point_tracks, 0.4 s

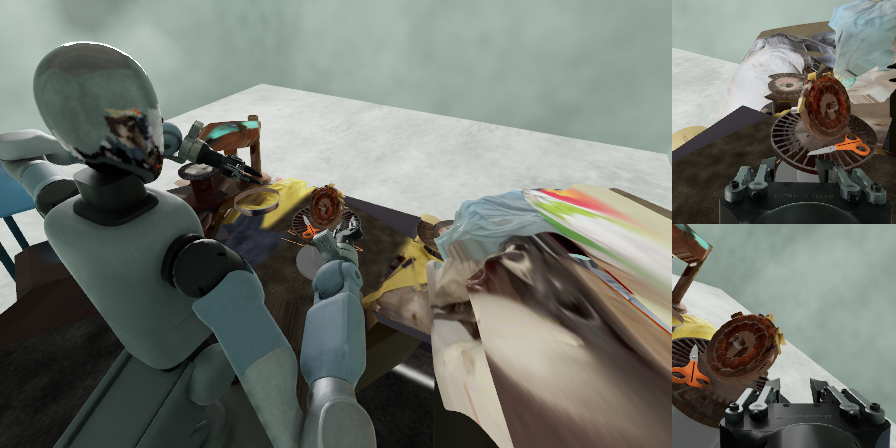R 34 -9 1055, 11 -45 89, 85 -42 -32, 32. L -251 -147 1218, 88 38 30, 2 59 -81, 42. Camera 841, 0 -81 -58
0: (344.4, 242.0, 0.949)
1: (340.2, 224.7, 1.064)
2: (356.3, 216.7, 1.047)
10: (222.0, 162.6, 1.182)
11: (256.6, 183.3, 1.193)
12: (259.3, 173.9, 1.243)

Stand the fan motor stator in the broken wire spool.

0: (321.1, 238.9, 0.997)
1: (323.0, 222.2, 1.112)
2: (336.8, 214.0, 1.091)
10: (228.2, 163.5, 1.192)
11: (261.5, 185.3, 1.200)
12: (264.9, 176.0, 1.250)
